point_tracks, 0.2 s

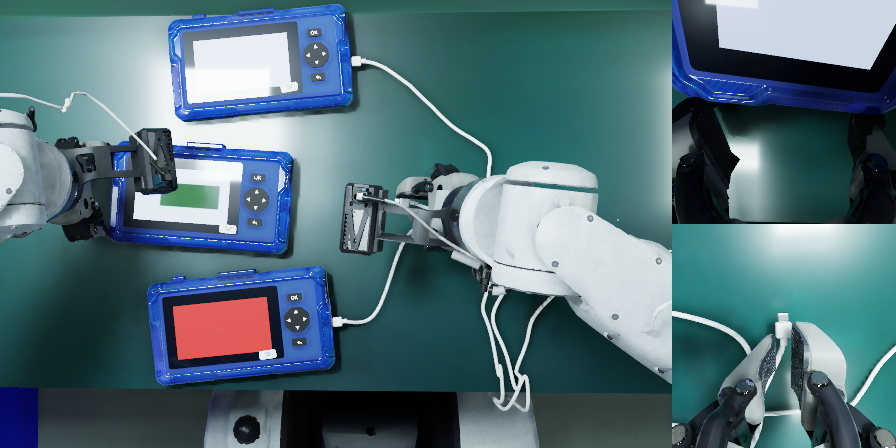R 89 -23 829, -35 -11 93, 9 -99 -8, 10. L -285 -35 874, 5 3 100, 15 99 -3, 81. Camera 874, -4 -2 -100
0: (470.2, 213.7, 0.717)
1: (413.7, 216.7, 0.830)
2: (416.3, 190.2, 0.828)
10: (53.9, 186.6, 0.755)
11: (103.3, 236.1, 0.873)
12: (91.4, 152.9, 0.876)

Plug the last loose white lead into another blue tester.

0: (472.9, 210.4, 0.707)
1: (415.6, 208.0, 0.820)
2: (417.4, 190.2, 0.818)
10: (53.7, 186.6, 0.755)
11: (103.2, 235.8, 0.873)
12: (91.5, 153.2, 0.876)
